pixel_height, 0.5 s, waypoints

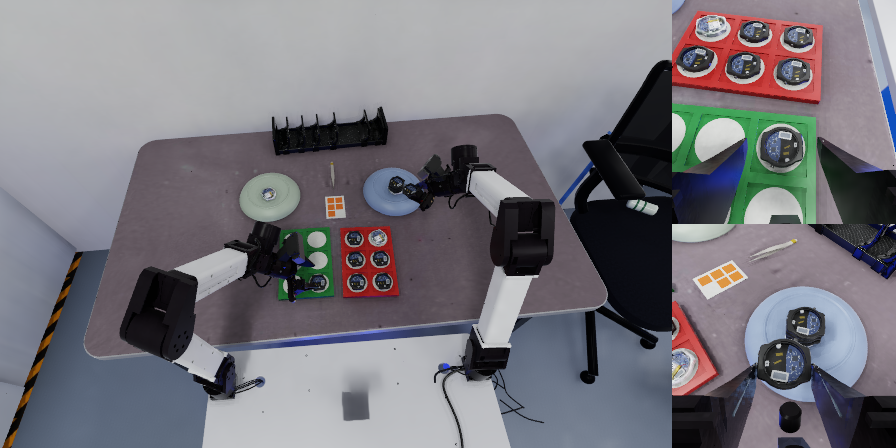R 217 821 658, -58 71 40, 58 0 82, 46. L -75 859 409, 70 71 10, 17 -3 -99, 60. Camera 919, -1 83 55, 100 1 0

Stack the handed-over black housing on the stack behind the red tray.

R418188097499506500487 L312278050502498501501
